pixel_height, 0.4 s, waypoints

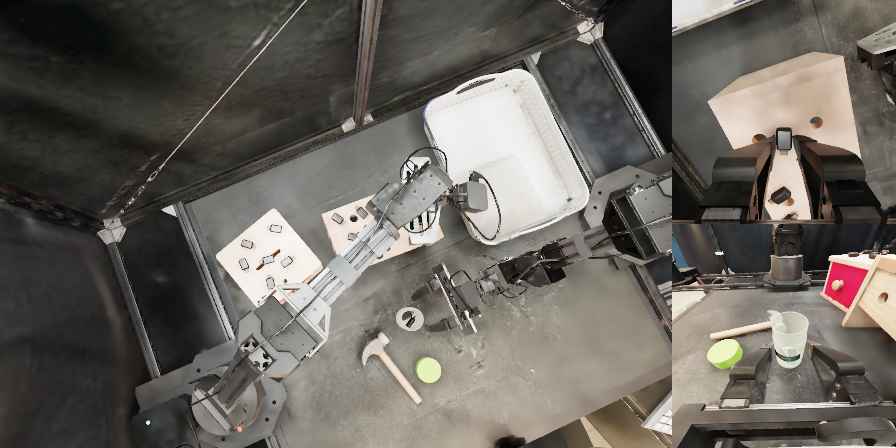R 160 1021 -21, -88 25 -40, -42 0 91, 46. L 135 911 179, -2 100 -2, 5 -2 -100, 13. Camera 1058, 0 99 17, 100 0 0

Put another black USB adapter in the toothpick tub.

R413317035501501498455 L415289155505472487487
